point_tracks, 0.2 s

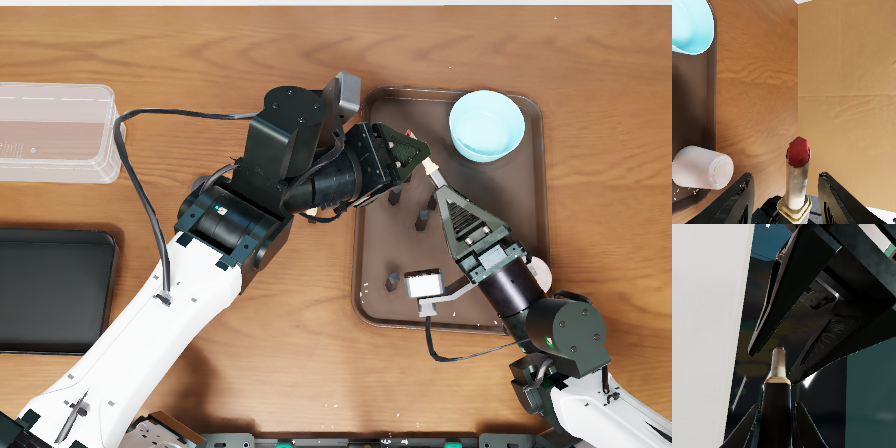R 123 -32 673, -57 -82 -2, -9 9 -99, 14. L 84 -74 669, 84 -23 49, 43 -28 -86, 30. Camera 908, 0 -34 -94
0: (508.1, 284.5, 0.675)
1: (445.9, 194.5, 0.690)
2: (448.6, 195.8, 0.656)
10: (319.5, 177.8, 0.610)
11: (425.4, 148.2, 0.647)
12: (400.7, 165.1, 0.690)

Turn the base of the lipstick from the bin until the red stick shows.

0: (507.5, 284.8, 0.675)
1: (446.1, 194.9, 0.681)
2: (447.1, 196.1, 0.662)
10: (319.4, 178.0, 0.610)
11: (425.4, 148.2, 0.647)
12: (400.7, 165.1, 0.690)
